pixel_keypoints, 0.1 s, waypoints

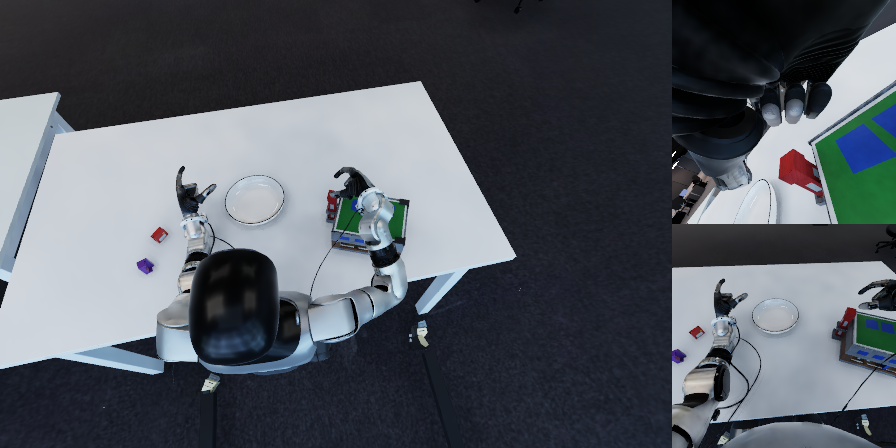R 0 -98 819, -82 16 55, -18 84 -51, 48, tips -15 -66 136, -15 -128 133, 0 -81 80, 14 -82 76, 29 -85 72. L -384 -128 899, 54 -82 20, -84 -51 20, 88, tips -18 37 135, -21 148 127, 0 80 79, 14 84 74, 31 84 74. Camera 831, 0 -50 -87

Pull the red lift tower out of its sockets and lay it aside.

R537436529499438525496464532t500500500i500500500
